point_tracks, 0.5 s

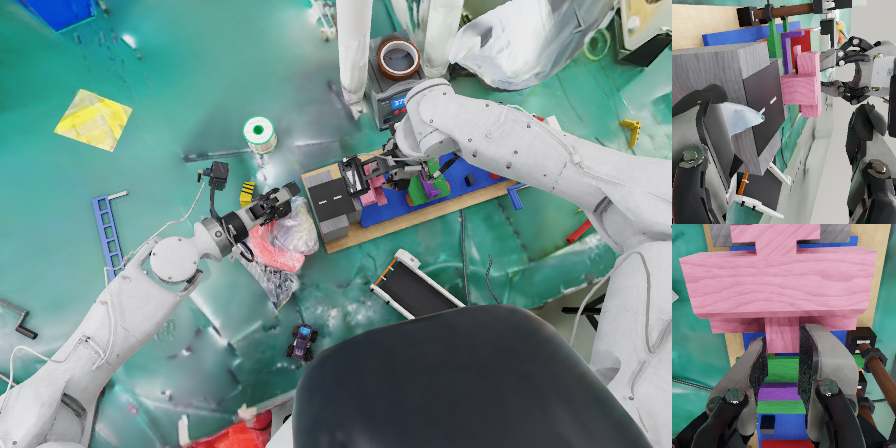R 98 -90 943, -24 30 92, -30 -93 22, 20. L -91 -58 905, 76 -51 39, 33 -21 -92, 70. Camera 1044, 0 -22 -98
0: (407.4, 152.9, 0.832)
1: (387.7, 188.0, 0.939)
2: (381.2, 170.2, 0.947)
10: (236.5, 226.1, 0.858)
11: (294.9, 187.5, 0.864)
12: (283.9, 200.2, 0.947)

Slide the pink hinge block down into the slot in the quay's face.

0: (406.4, 155.5, 0.846)
1: (385.6, 185.4, 0.955)
2: (382.4, 176.5, 0.959)
10: (236.6, 226.1, 0.859)
11: (294.9, 187.4, 0.864)
12: (283.9, 200.1, 0.947)
